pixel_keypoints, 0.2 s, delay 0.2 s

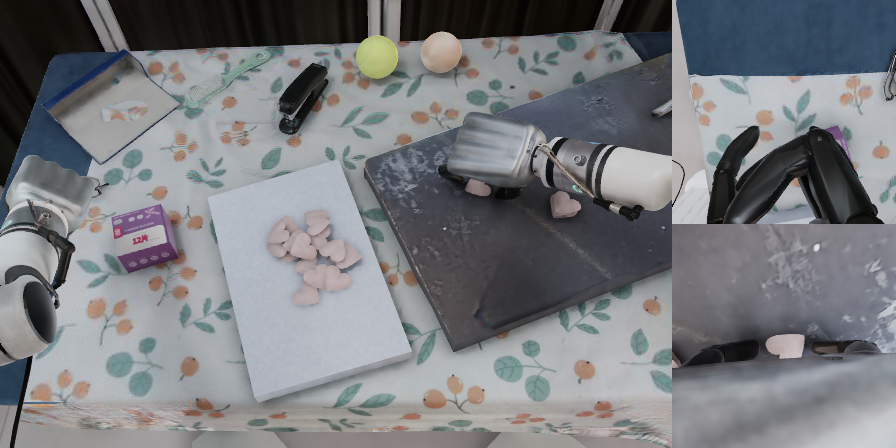R 193 -51 831, 4 46 88, -91 -35 23, 44, tips -14 92 126, -24 130 141, -27 82 85, -45 82 84, -55 84 62. L -338 19 756, -4 61 79, 7 -79 61, 49, tips 31 88 123, 48 129 135, 39 81 78, 58 80 75, 65 81 53. Camera 740, -7 -50 -86

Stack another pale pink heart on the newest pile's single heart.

R661357490670451490618426492t500500500i500500500 L189425500235488503213562497t500501499i500499500
